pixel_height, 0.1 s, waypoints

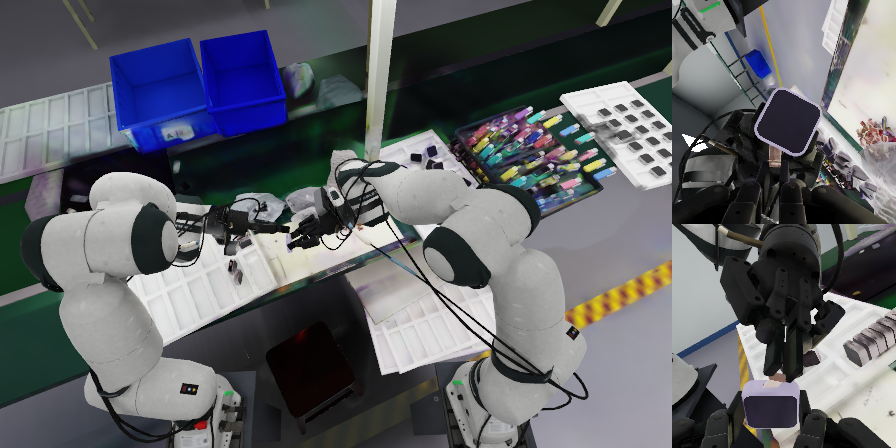R -160 976 525, -89 36 -28, -11 43 90, 47. L -175 944 550, 97 24 -3, -17 77 61, 13. Camera 1147, -2 86 51, 100 2 0

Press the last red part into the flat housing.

R291241171500500500461 L285228201503500499487
